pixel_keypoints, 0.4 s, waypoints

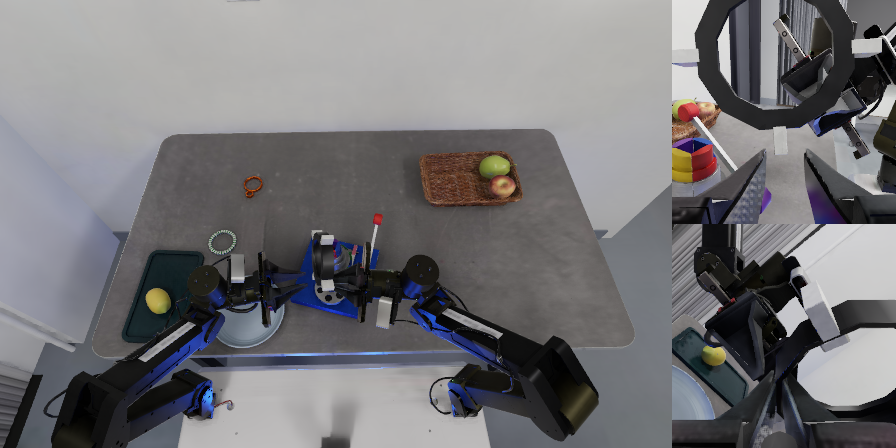R -19 117 773, -100 -5 -1, 5 -95 -31, 4. L -73 119 799, 98 -18 6, 18 78 -60, 22. Camera 986, -3 -53 -85

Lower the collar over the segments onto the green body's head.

R550591499491592498491580500 L419597500477590505473568500
